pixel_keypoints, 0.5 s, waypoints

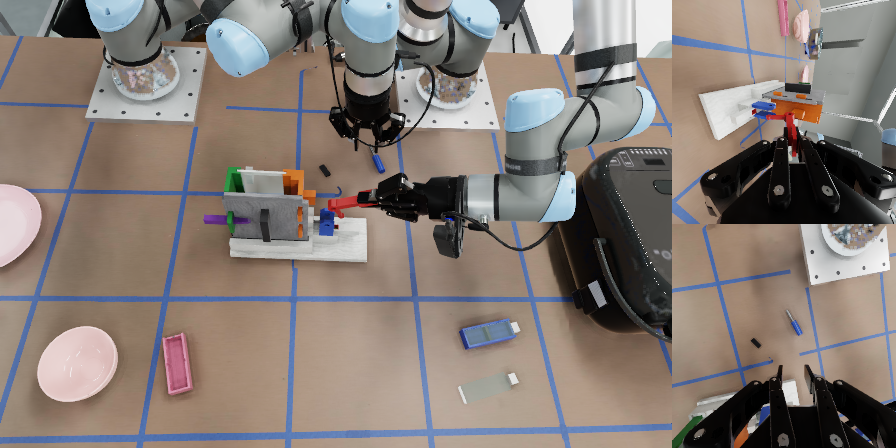R 61 -155 853, 6 44 90, 98 13 -13, 36. L 53 -43 770, -92 -1 39, -34 -44 -83, 13. Camera 823, 7 -47 -88

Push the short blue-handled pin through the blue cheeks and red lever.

R565357618538406596563394621 L597461504528458510531467496
